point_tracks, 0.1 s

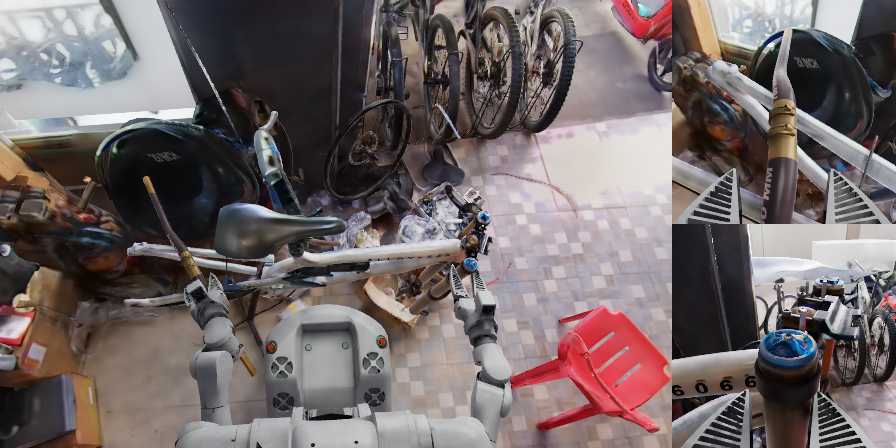R 376 137 1379, -3 -69 72, 100 2 5, 51. L -411 183 1410, -42 -31 85, 83 -51 22, 74. Camera 2434, 1 -42 -91
0: (472.9, 303.4, 1.292)
1: (451.3, 270.3, 1.377)
2: (475.0, 270.6, 1.380)
10: (207.4, 302.6, 1.308)
11: (214.0, 276.2, 1.420)
12: (186.1, 293.0, 1.400)

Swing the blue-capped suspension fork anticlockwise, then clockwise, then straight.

0: (479.1, 304.1, 1.293)
1: (455.3, 271.7, 1.377)
2: (478.7, 270.8, 1.382)
10: (207.4, 302.5, 1.308)
11: (214.0, 276.2, 1.420)
12: (186.3, 293.0, 1.400)
